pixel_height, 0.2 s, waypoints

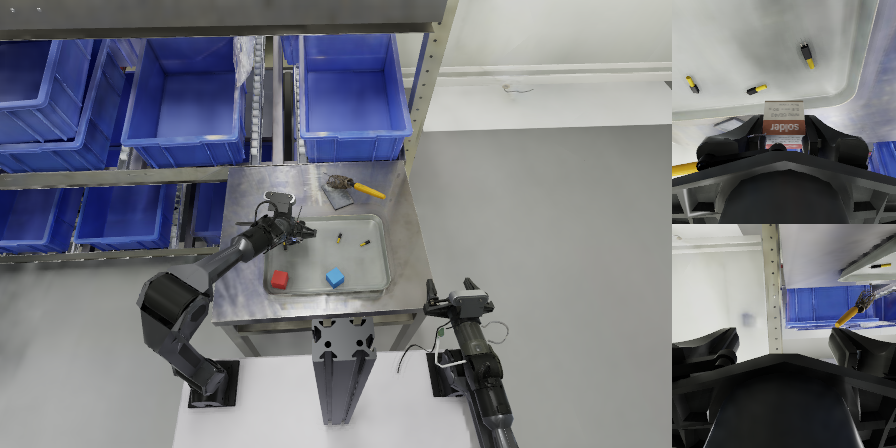R 295 836 367, -7 27 96, -100 -5 -6, 79. L -112 853 542, 12 81 57, -98 3 17, 30. Camera 942, 1 84 55, 100 -1 0

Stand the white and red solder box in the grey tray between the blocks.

L296241078499502503493
